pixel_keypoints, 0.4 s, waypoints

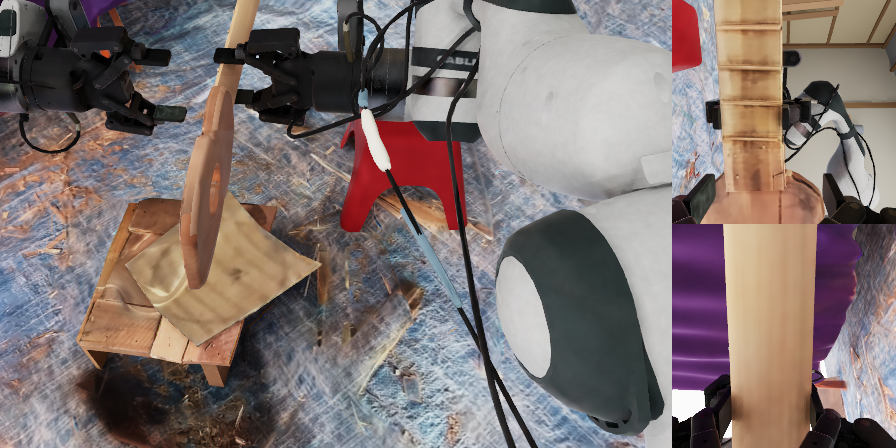R -139 -184 818, -100 -7 7, 2 57 82, 65. L -187 -161 778, 99 8 -6, -1 -55 -83, 89. Camera 949, 1 -56 -83

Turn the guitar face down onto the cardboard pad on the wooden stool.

R470258479378283553398319505 L158318464255296484267394488
